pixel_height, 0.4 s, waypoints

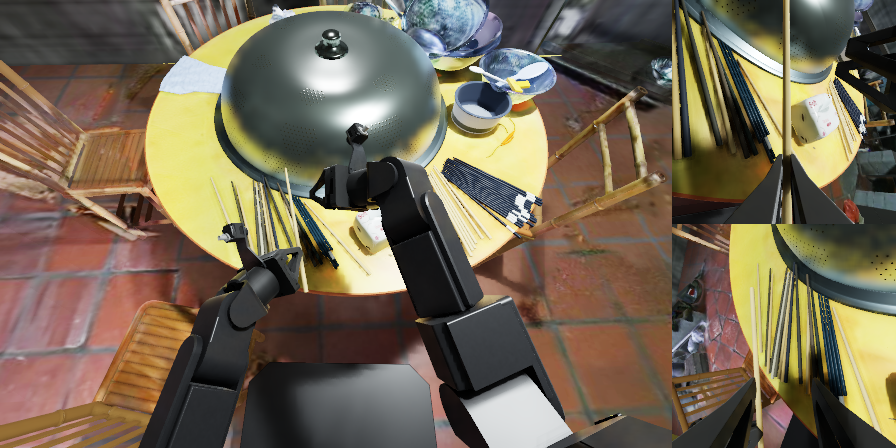R -18 457 316, -66 68 31, 75 59 30, 42. L -68 503 219, 45 48 75, 75 -66 -3, 6. Base. Camera 626, 1 87 49, 100 -1 0

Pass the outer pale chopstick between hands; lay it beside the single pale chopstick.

R307198158494495506499 L302257121502504497494 B500500500
